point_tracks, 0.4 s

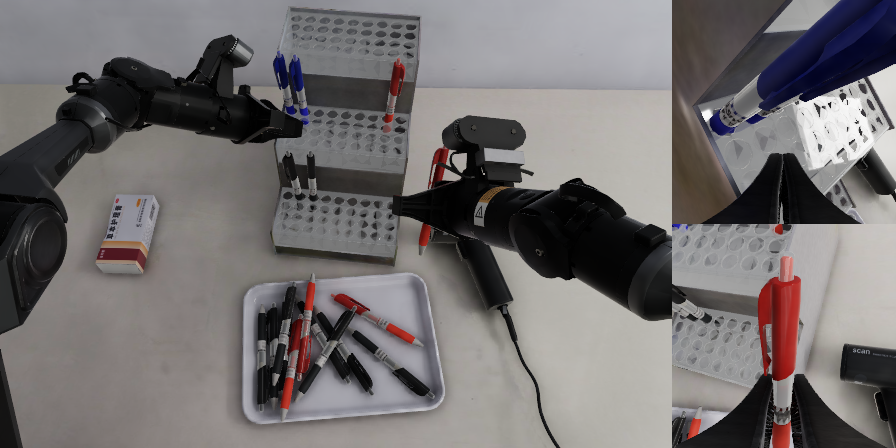R 119 -27 647, -30 -13 94, 95 3 31, 10. L -60 -131 732, 80 5 60, 58 16 -80, 0. Camera 718, -2 -52 -85
0: (493.1, 212.6, 0.533)
1: (424.1, 200.5, 0.642)
2: (446.4, 201.6, 0.651)
10: (208.7, 111.4, 0.661)
11: (295.9, 127.3, 0.724)
12: (288.2, 127.1, 0.740)

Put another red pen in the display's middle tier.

0: (494.0, 178.2, 0.545)
1: (425.6, 145.9, 0.643)
2: (440.3, 143.4, 0.649)
10: (209.7, 115.3, 0.667)
11: (295.3, 132.5, 0.732)
12: (287.5, 132.4, 0.748)
